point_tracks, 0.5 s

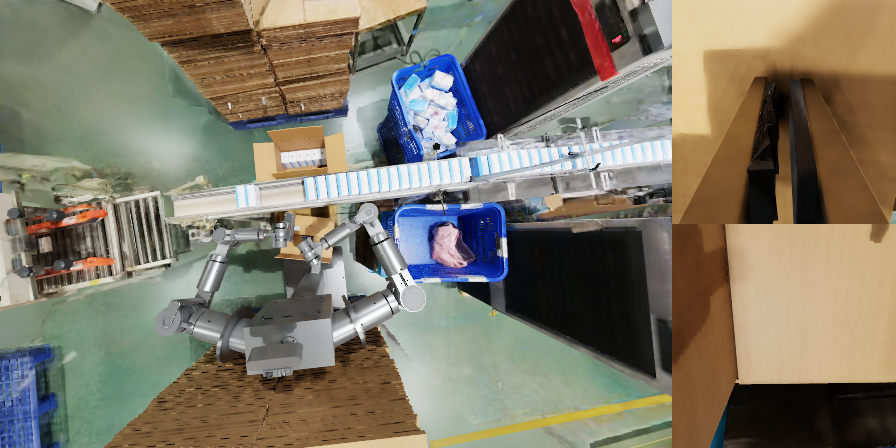R -104 185 1196, -1 3 100, 11 -99 3, 88. L -277 26 1256, -1 6 100, -12 99 -6, 4. Camera 1592, 0 -4 -100
0: (317.6, 256.6, 1.076)
1: (318.3, 262.6, 1.194)
2: (320.1, 245.2, 1.197)
10: (289.3, 227.2, 1.136)
11: (293.3, 229.9, 1.255)
12: (293.8, 226.2, 1.257)

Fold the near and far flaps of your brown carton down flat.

0: (318.3, 251.5, 1.088)
1: (319.0, 257.7, 1.208)
2: (320.9, 240.4, 1.209)
10: (290.0, 228.8, 1.153)
11: (293.7, 231.4, 1.272)
12: (294.2, 227.9, 1.273)
